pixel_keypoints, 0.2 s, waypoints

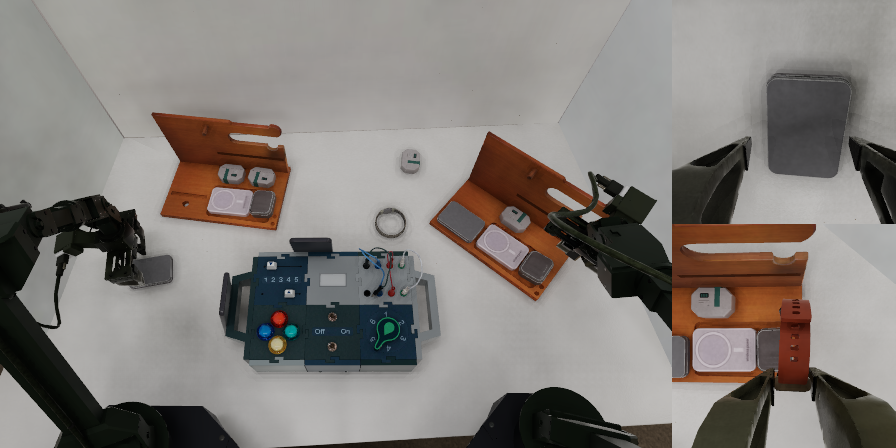R 421 48 748, 29 12 95, 74 60 -30, 23. L -401 90 898, 4 53 85, -20 -83 53, 67. Camera 871, -2 -46 -89

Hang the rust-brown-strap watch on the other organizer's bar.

R734530509710531505726546510 L283521500311535502310594498
